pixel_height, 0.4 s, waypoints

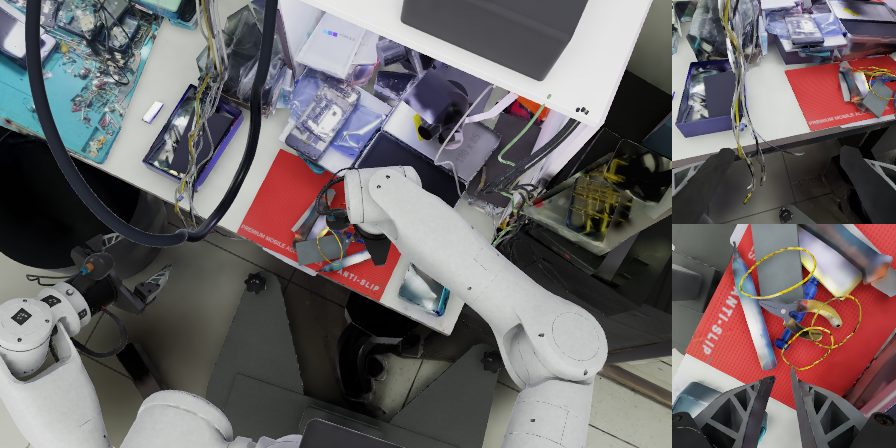R 62 1173 274, 0 100 0, -8 0 100, 18. L -313 1108 231, 51 59 62, 77 -1 -63, 82. Camera 1261, 0 97 24, 100 0 0

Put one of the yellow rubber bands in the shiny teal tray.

R367240036500528501499
